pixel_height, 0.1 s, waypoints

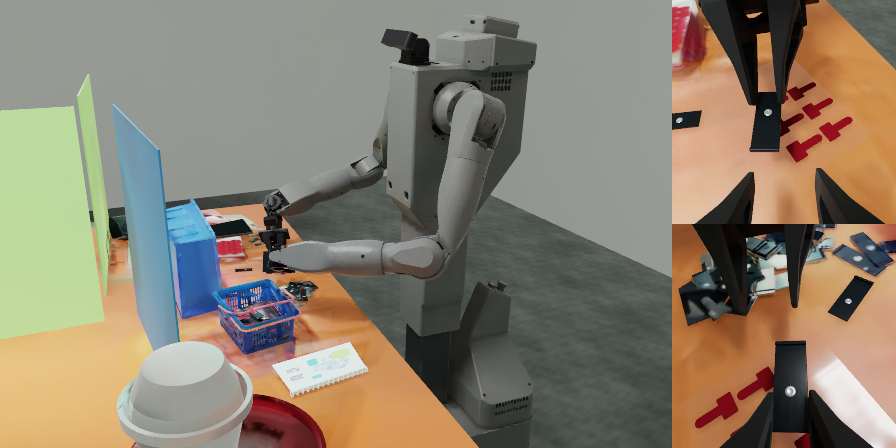R -207 831 1954, 9 59 -80, -99 12 -3, 21. L -186 826 1872, -8 48 87, 100 6 6, 37. Camera 883, 0 34 94, 100 0 0

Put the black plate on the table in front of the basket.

R276255057499501501498 L278264056500500500501
